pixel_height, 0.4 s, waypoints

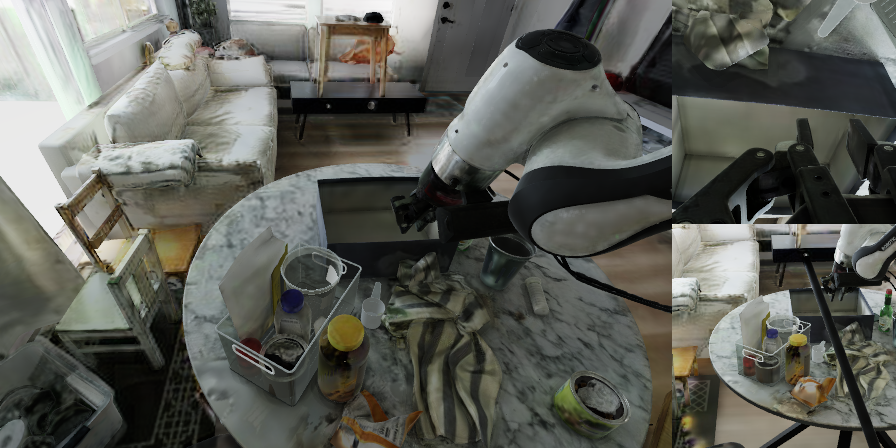R 156 362 459, -13 92 38, -96 -3 -28, 30. Camera 585, 3 62 78, 100 -5 0

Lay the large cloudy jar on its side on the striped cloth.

R351243207514512508499
